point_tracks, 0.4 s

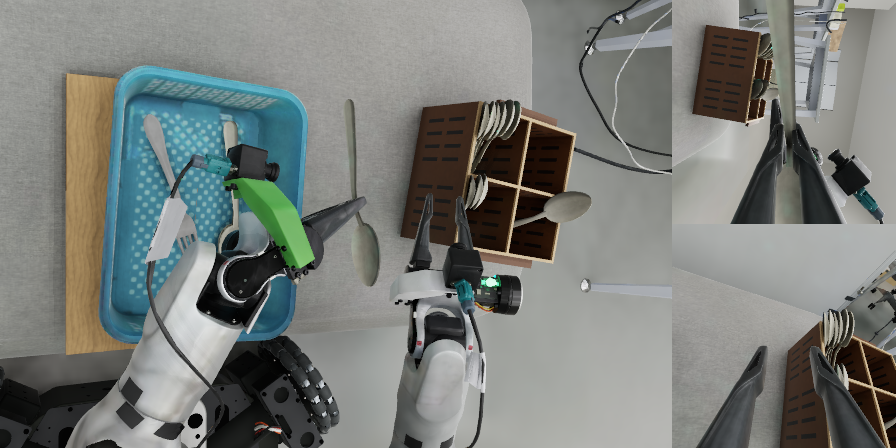R 119 -18 659, 8 -96 28, 99 10 5, 30. L 13 -21 583, 73 -44 53, 56 -5 -82, 7. Camera 716, 48 4 -88
0: (442.9, 318.7, 0.625)
1: (423.5, 204.9, 0.657)
2: (469.2, 209.3, 0.660)
10: (248.7, 262.1, 0.520)
11: (358.2, 201.1, 0.572)
12: (341.4, 203.4, 0.595)

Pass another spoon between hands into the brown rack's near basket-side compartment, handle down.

0: (401.7, 336.4, 0.656)
1: (370.3, 236.2, 0.612)
2: (416.0, 226.2, 0.626)
10: (262.2, 263.4, 0.527)
11: (378.4, 200.5, 0.558)
12: (369.4, 202.4, 0.577)
